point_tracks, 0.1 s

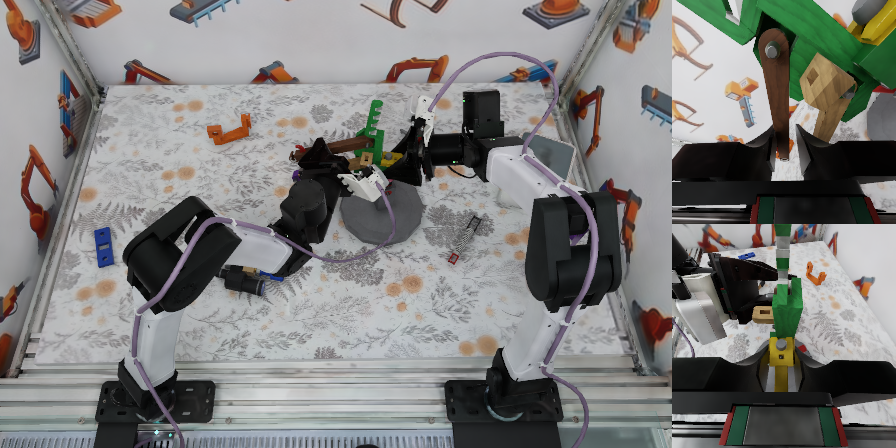R 99 -113 970, -94 -1 34, 19 -85 50, 34. L -20 -145 983, 30 -85 44, 49 53 70, 28. Camera 948, 1 -50 -87
0: (452.3, 162.7, 0.930)
1: (386.1, 175.9, 0.957)
2: (390.1, 153.4, 0.984)
10: (305.3, 200.6, 0.931)
11: (331.7, 156.7, 0.999)
12: (319.3, 141.0, 0.966)

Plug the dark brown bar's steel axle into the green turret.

0: (452.3, 162.8, 0.930)
1: (387.4, 168.7, 0.965)
2: (388.8, 160.4, 0.975)
10: (307.9, 198.4, 0.926)
11: (337.1, 154.1, 0.991)
12: (322.8, 136.8, 0.954)
